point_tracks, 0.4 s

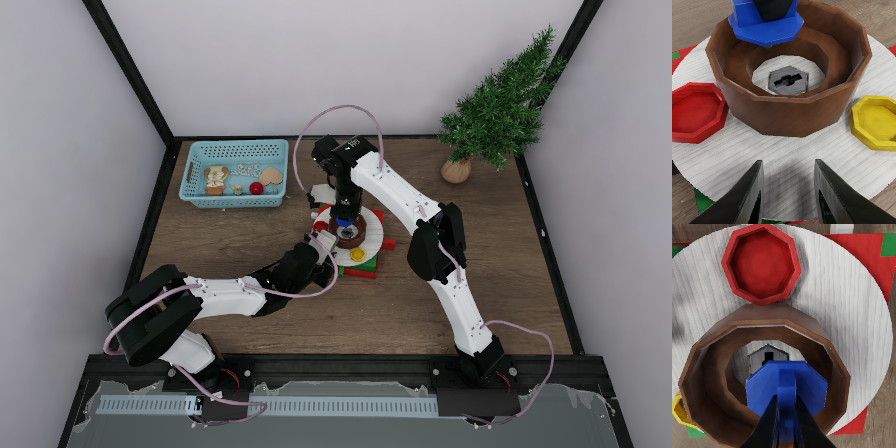R 26 -18 973, -2 49 87, 19 -85 49, 7. L -18 73 968, 49 -33 80, 82 48 -31, 26. Camera 952, -2 -52 -85
0: (348.1, 190.2, 0.868)
1: (345.1, 221.6, 0.966)
2: (347.0, 212.6, 0.979)
10: (302.3, 273.5, 0.871)
11: (336.5, 257.5, 0.961)
12: (321.5, 248.3, 0.975)

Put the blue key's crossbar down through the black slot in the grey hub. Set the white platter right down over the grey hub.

0: (349.0, 194.3, 0.873)
1: (348.0, 225.3, 0.970)
2: (349.4, 218.8, 0.981)
10: (302.7, 272.9, 0.872)
11: (337.6, 256.7, 0.959)
12: (322.3, 247.3, 0.974)
